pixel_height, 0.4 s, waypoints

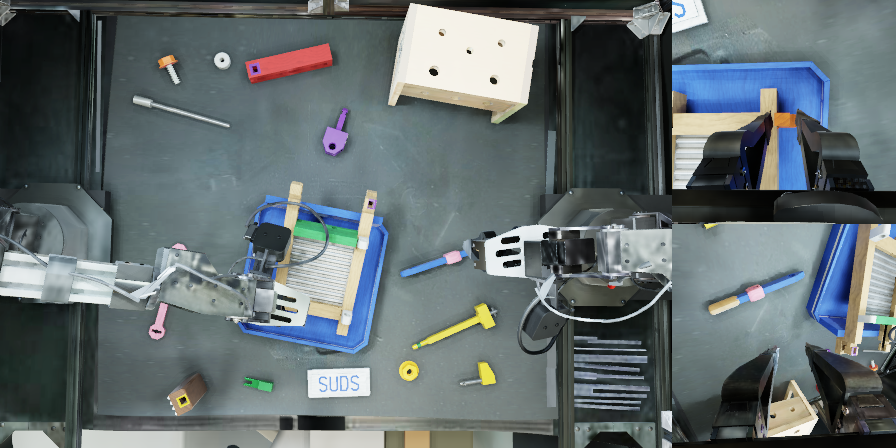R 223 703 4, -38 93 1, -92 -37 -8, 26. L -102 786 -97, 1 99 -16, -98 4 22, 20. Camera 859, 2 100 5, 100 -2 0

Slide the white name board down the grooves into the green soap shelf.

R438295129517449496533 L234294142509538491499
